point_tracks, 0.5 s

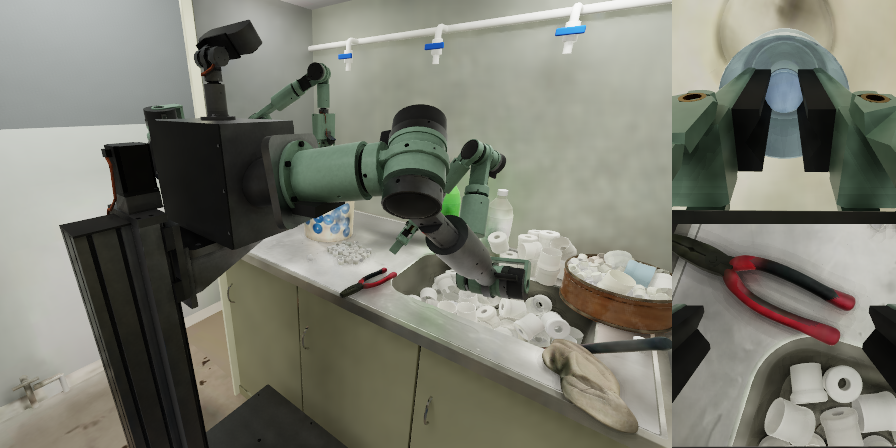R 177 65 961, -48 74 48, 39 -31 87, 72. L -46 -237 1302, 0 94 35, -74 24 -63, 13. Camera 658, 0 -94 -34
0: (420.6, 215.4, 0.904)
1: (392.4, 252.0, 0.921)
2: (399.6, 240.6, 1.001)
10: (324.0, 133.6, 1.261)
11: (321.4, 165.2, 1.292)
12: (327.7, 164.2, 1.313)

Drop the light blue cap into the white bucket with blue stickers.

0: (420.6, 215.4, 0.904)
1: (392.4, 252.0, 0.921)
2: (399.6, 240.5, 1.001)
10: (323.9, 128.1, 1.254)
11: (321.3, 160.0, 1.285)
12: (327.6, 159.1, 1.306)
